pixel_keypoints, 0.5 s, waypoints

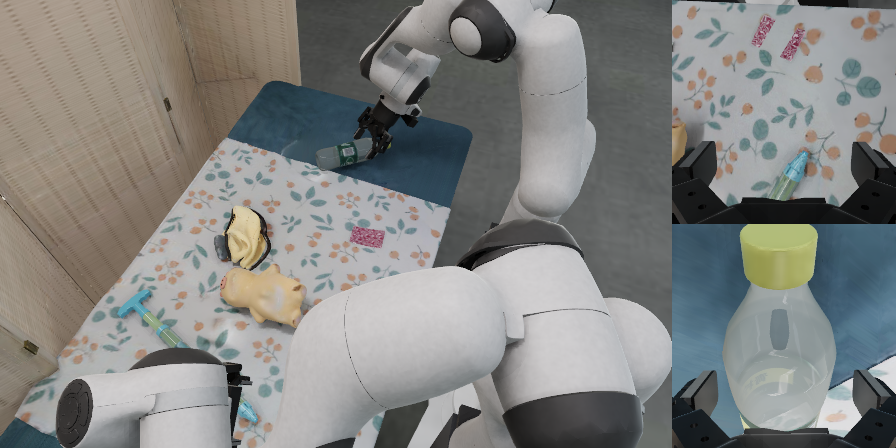R 78 -227 1438, -50 66 56, 35 74 -57, 85. L -157 309 802, 37 33 87, -15 94 -29, 85. Camera 1068, 0 -60 -80

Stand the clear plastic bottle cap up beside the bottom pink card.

R546345509517373511530411508 L360780500398832499411728501
